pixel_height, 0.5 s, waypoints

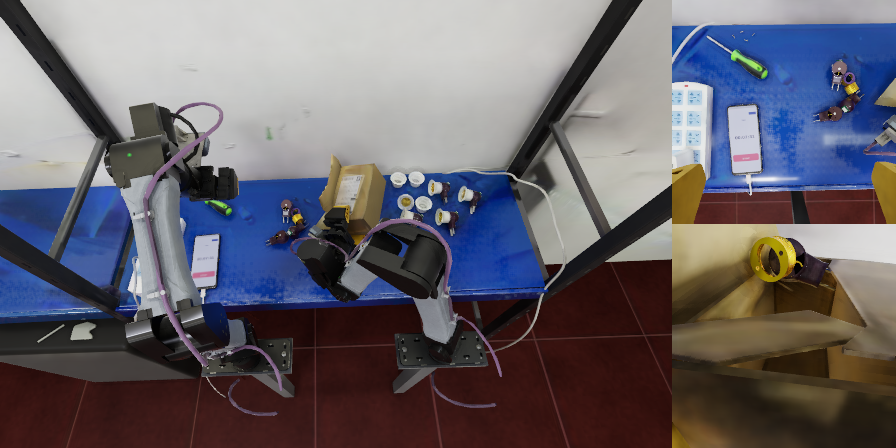R 30 791 482, 39 5 92, -41 -88 23, 84. L -280 587 436, 0 89 46, 100 -1 3, 93. Camera 890, -1 86 51, 100 2 0

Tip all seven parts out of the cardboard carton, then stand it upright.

R348216110489502480494 L205189303
